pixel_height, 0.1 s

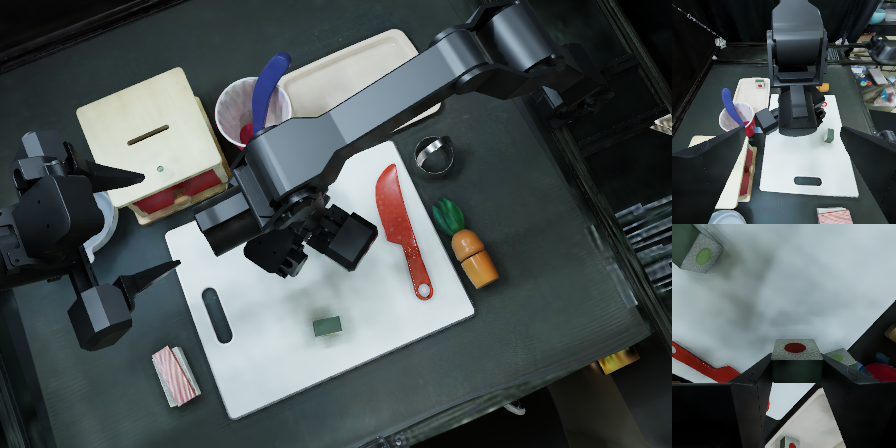R -37 792 183, 5 100 1, -83 3 55, 35. L -173 557 128, 71 61 34, 43 0 -90, 86. Camera 870, 0 98 22, 100 0 0

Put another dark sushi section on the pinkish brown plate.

R335195110500520500493 L149223313
